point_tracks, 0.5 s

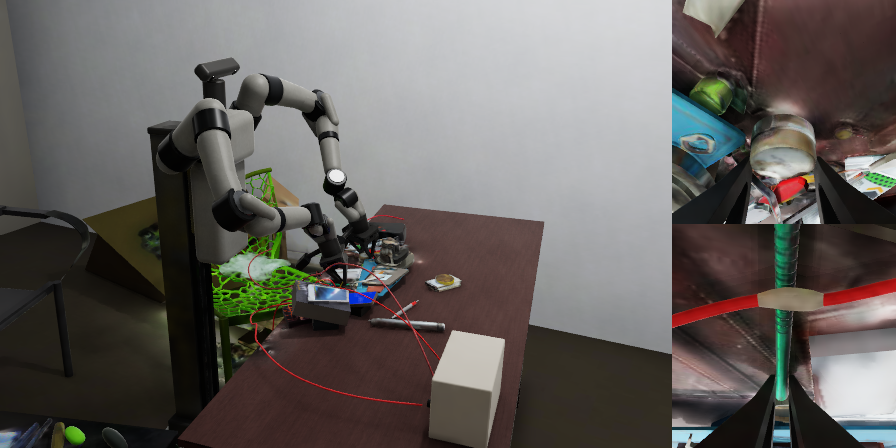R 20 163 1909, 34 90 28, 11 -34 94, 8. L 92 87 2075, 23 82 52, -68 -25 69, 39. Camera 823, 0 -94 -34
0: (328.3, 243.8, 1.875)
1: (342.5, 283.4, 1.896)
2: (343.5, 279.2, 1.922)
10: (357.7, 220.3, 2.012)
11: (359.3, 249.6, 2.095)
12: (372.7, 255.0, 2.054)

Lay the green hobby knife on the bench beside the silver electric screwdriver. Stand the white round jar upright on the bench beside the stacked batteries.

0: (322.9, 237.5, 1.873)
1: (341.7, 275.0, 1.894)
2: (342.4, 272.2, 1.913)
10: (351.8, 211.7, 1.997)
11: (357.9, 243.3, 2.067)
12: (362.4, 245.2, 2.053)
